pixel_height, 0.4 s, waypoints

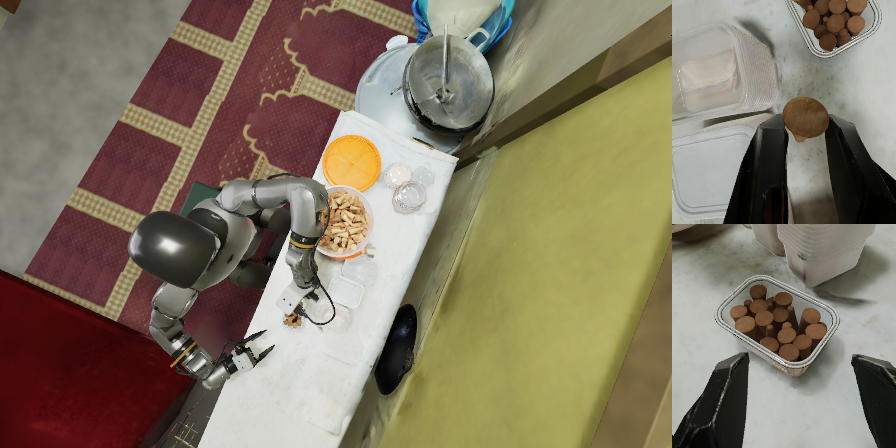R -209 922 -318, 76 50 42, 47 3 -88, 47. L -83 852 -167, -5 85 -52, -80 28 53, 16. Camera 1035, 0 100 4, 100 0 0

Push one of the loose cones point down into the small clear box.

R271338110501494497499 L305300173492487507493
